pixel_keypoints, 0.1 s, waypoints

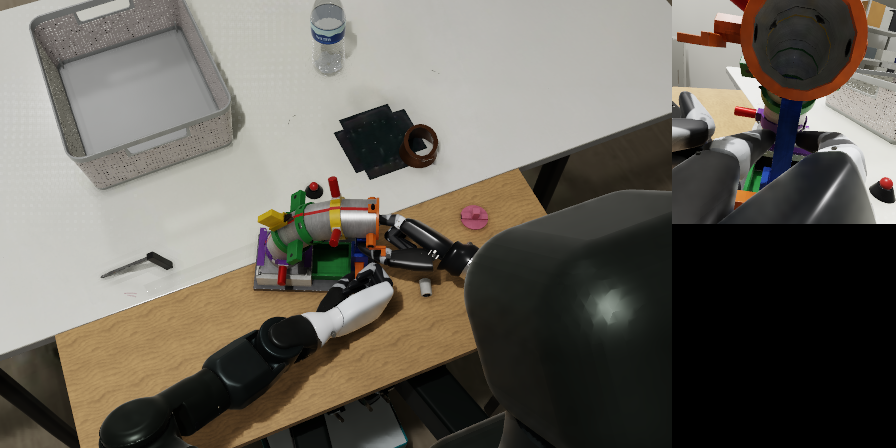R 36 24 1128, -100 -1 -3, 0 -94 33, 14, tips -22 58 215, -15 89 209, -21 60 145, -42 70 137, -64 81 133. L 38 85 1172, 3 -41 91, 100 6 0, 13, tips 25 101 183, 18 136 181, 26 99 132, 45 106 120, 66 117 112. Camera 1107, 0 -48 -88

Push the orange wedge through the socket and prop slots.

R597524501523544498523502502t500498500i500501501 L523632500537577500508575500t500498501i500502501
